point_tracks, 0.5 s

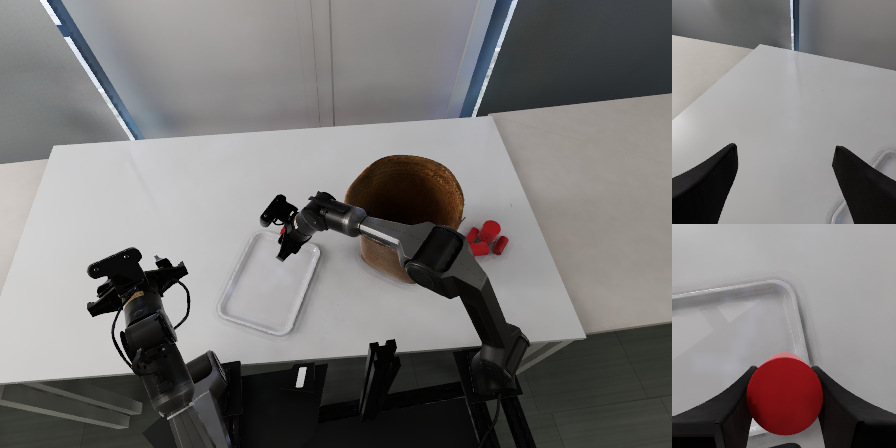R -113 34 1018, -36 27 89, 48 -77 42, 45. L -376 88 770, -47 -34 81, 86 -40 33, 79. Camera 972, -2 -53 -85
0: (304.7, 224.5, 0.911)
1: (283.9, 247.7, 1.004)
2: (297.4, 227.4, 1.031)
10: (142.7, 302.0, 0.672)
11: (163.3, 259.3, 0.786)
12: (109.7, 282.1, 0.753)

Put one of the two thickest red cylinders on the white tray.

0: (299.0, 237.9, 0.936)
1: (286.5, 254.8, 1.039)
2: (290.8, 248.8, 1.048)
10: (142.8, 301.9, 0.672)
11: (163.5, 259.3, 0.786)
12: (109.6, 282.2, 0.753)
